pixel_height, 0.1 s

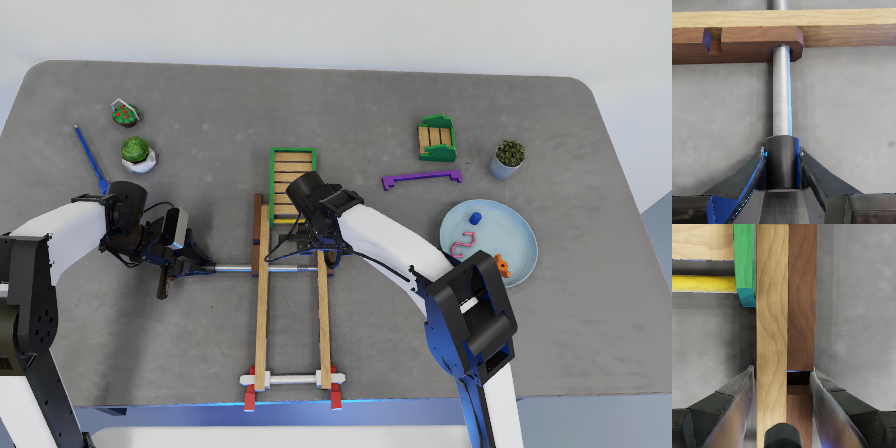R 41 826 402, -1 97 26, 100 0 5, 32. L -181 826 352, 71 71 0, 2 -2 -100, 20. Camera 842, 7 88 48, 100 -8 0

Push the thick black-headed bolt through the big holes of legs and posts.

R324246016500500500499 L209267015500500500480
